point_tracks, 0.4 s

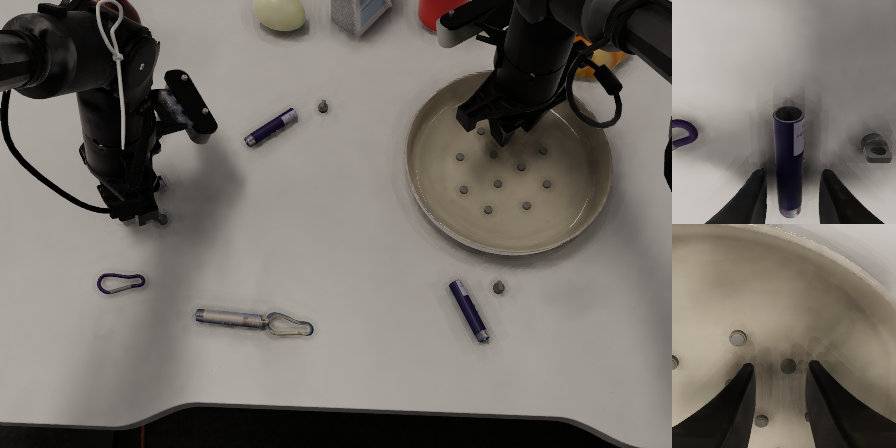R 182 -103 797, 3 43 90, 86 -48 20, 25. L -216 -27 786, -18 51 84, 49 78 -38, 25. Camera 715, -2 -41 -91
0: (534.9, 51.5, 0.689)
1: (493.8, 134.8, 0.792)
2: (529.4, 114.8, 0.801)
10: (116.4, 124.5, 0.685)
11: (132.4, 215.0, 0.778)
12: (115.2, 180.9, 0.795)

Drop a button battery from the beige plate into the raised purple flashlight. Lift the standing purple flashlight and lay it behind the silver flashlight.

0: (534.9, 66.3, 0.704)
1: (494.6, 145.2, 0.808)
2: (528.8, 125.9, 0.817)
10: (117.9, 134.2, 0.695)
11: (135.2, 222.4, 0.787)
12: (117.5, 188.4, 0.804)
